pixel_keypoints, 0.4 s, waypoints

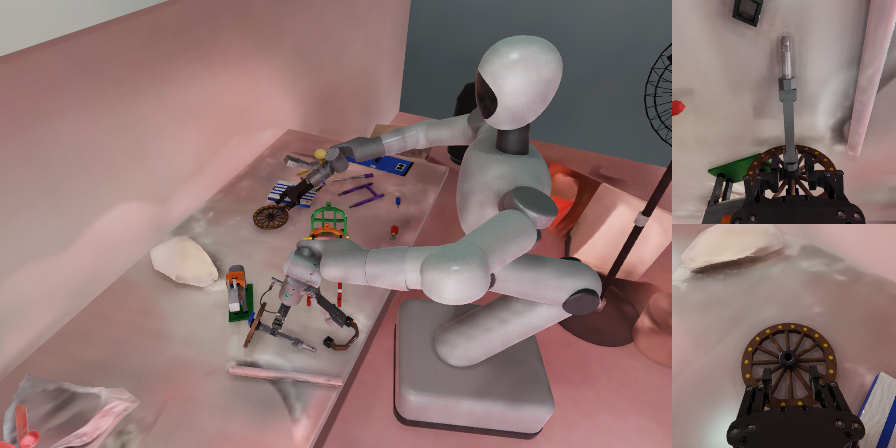R -199 -72 1526, -79 60 8, -40 -61 69, 41. L -154 261 1097, -33 64 69, -25 65 -72, 28. Camera 1016, 0 -75 -66

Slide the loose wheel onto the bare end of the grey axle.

R472441500449477503444465498 L449629535436671535441652529
